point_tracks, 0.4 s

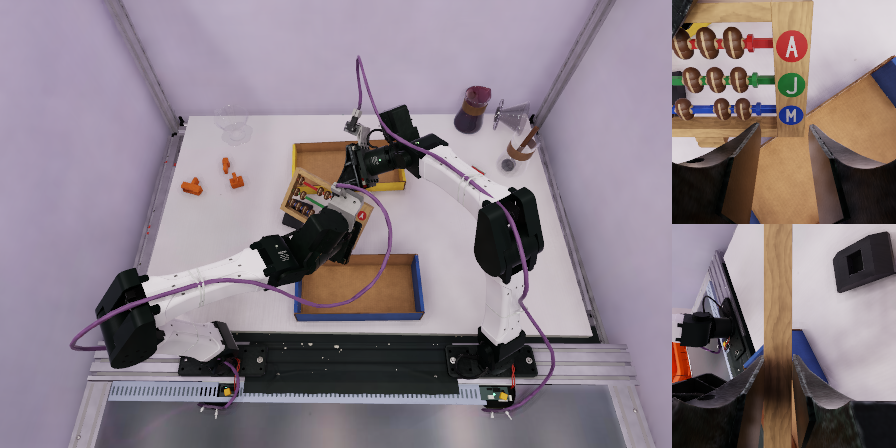R 5 -82 935, -89 21 41, 39 -13 91, 20. L 21 29 901, 48 -36 80, 83 47 -29, 38. Camera 966, -2 -49 -87
0: (386.2, 175.8, 0.886)
1: (334.9, 189.6, 0.917)
2: (341.4, 188.8, 0.954)
10: (317.6, 259.8, 0.805)
11: (356.2, 243.1, 0.892)
12: (334.6, 230.7, 0.909)

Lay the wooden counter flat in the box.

0: (386.7, 175.6, 0.889)
1: (336.9, 188.4, 0.930)
2: (341.8, 187.7, 0.955)
10: (323.2, 255.2, 0.817)
11: (361.9, 238.9, 0.902)
12: (340.7, 226.7, 0.920)
